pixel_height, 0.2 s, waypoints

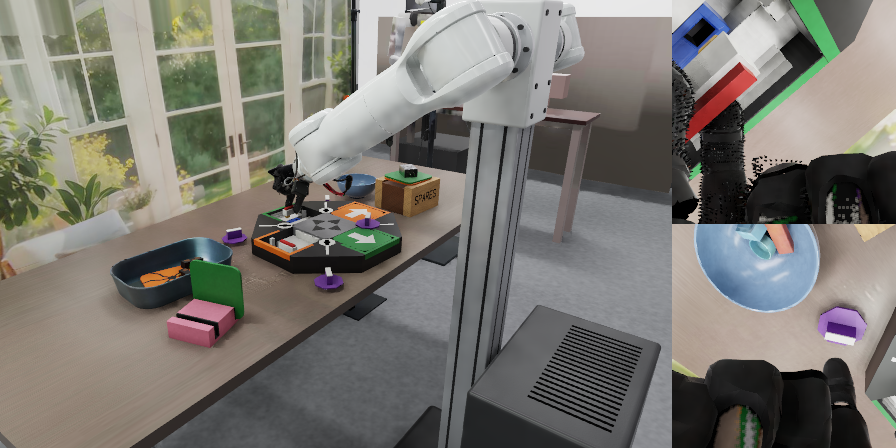R 128 348 1484, 12 96 -24, 90 -21 -39, 62, tips -30 -116 199, -12 -185 200, 0 -131 118, 8 -123 102, 20 -127 101. L -120 494 1317, 1 100 0, -72 1 70, 14, tips -24 147 188, -8 156 177, -19 132 96, -3 134 89, 8 132 78. Camera 550, 0 38 92, 100 0 0

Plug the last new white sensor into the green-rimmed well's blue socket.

R379143202500500500502t500500500i500500500r500500500l500500500 L293210049500499500486t500500500i500500500m500500500
